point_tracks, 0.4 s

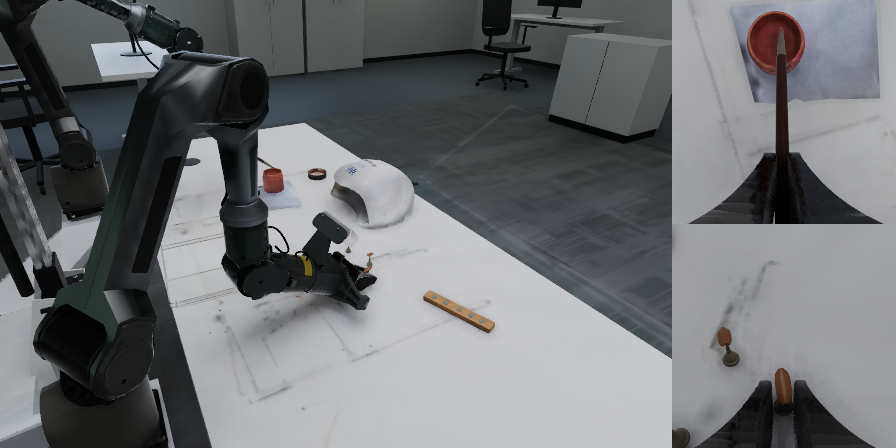R 47 93 737, 74 14 66, 55 42 -72, 10. L -238 -186 973, 29 80 53, 22 48 -85, 6. Camera 458, 0 -87 -50
0: (308.8, 273.5, 0.658)
1: (358.3, 273.8, 0.748)
2: (368.7, 282.8, 0.726)
10: (207.3, 91.3, 0.910)
11: (231.0, 144.0, 0.962)
12: (230.9, 140.3, 0.984)

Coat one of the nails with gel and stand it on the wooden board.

0: (308.8, 273.4, 0.658)
1: (358.7, 274.2, 0.747)
2: (368.3, 282.4, 0.727)
10: (206.7, 87.5, 0.906)
11: (231.9, 139.6, 0.962)
12: (231.7, 136.8, 0.979)
